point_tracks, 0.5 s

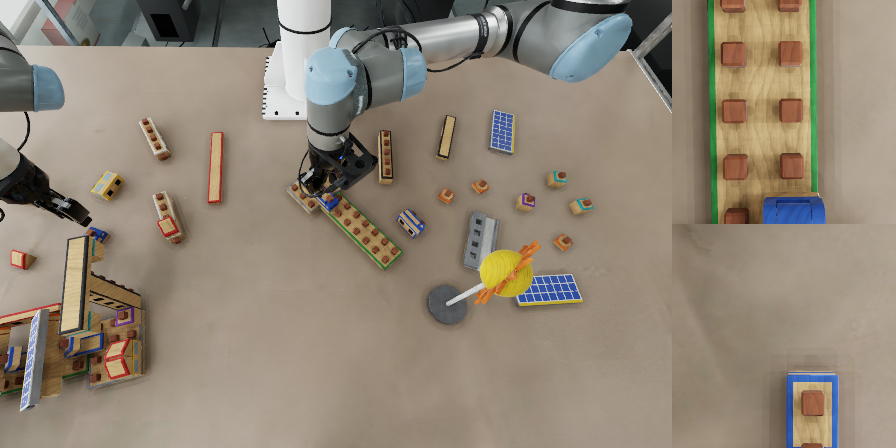R -541 -14 641, -5 43 90, -94 -34 10, 53. L -24 -86 721, -6 44 90, -73 59 -34, 43. Camera 697, 5 -43 -90
0: (24.5, 185.6, 0.532)
1: (88.9, 222.9, 0.637)
2: (59.0, 211.2, 0.644)
10: (327.4, 153.9, 0.613)
11: (315.6, 194.5, 0.711)
12: (335.6, 179.7, 0.732)

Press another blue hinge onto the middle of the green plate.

0: (46.5, 216.9, 0.586)
1: (102.5, 246.6, 0.691)
2: (75.0, 235.6, 0.698)
10: (327.4, 154.1, 0.614)
11: (315.7, 194.6, 0.711)
12: (335.6, 179.8, 0.732)
